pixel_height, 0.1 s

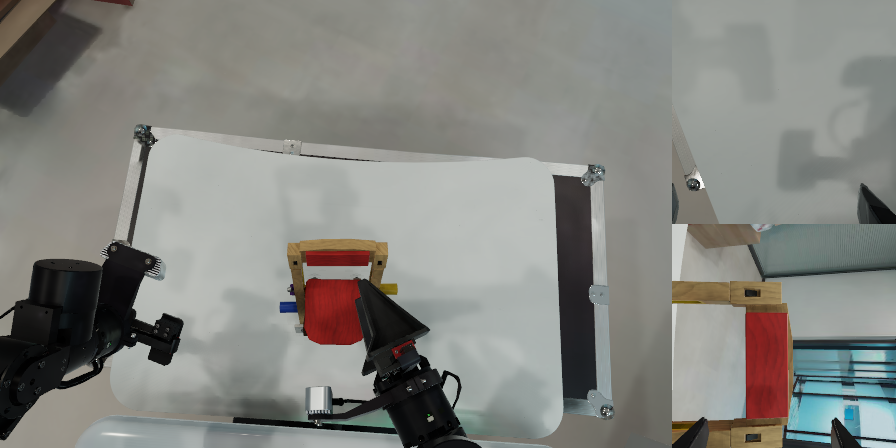R 33 483 27, -42 20 89, -1 -97 22, 59. L -267 638 18, 8 97 24, 95 0 -32, 87. Camera 759, 0 98 22, 100 0 0

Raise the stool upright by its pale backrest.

R382310272499501499501 L143313120500500500501
